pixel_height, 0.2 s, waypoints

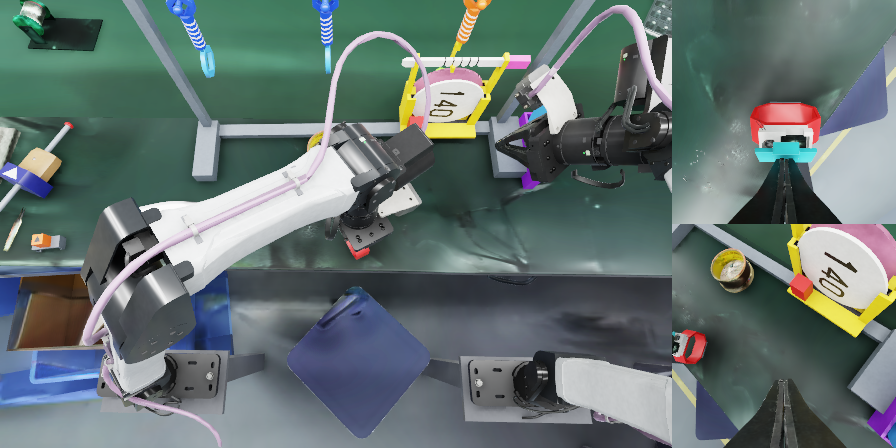R 244 510 283, -52 76 39, 75 19 63, 0. L 25 614 187, 2 100 1, 47 0 -88, 0. Camera 715, -1 95 30, 100 2 0

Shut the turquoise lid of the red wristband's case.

R505145204 L358231085499500502500
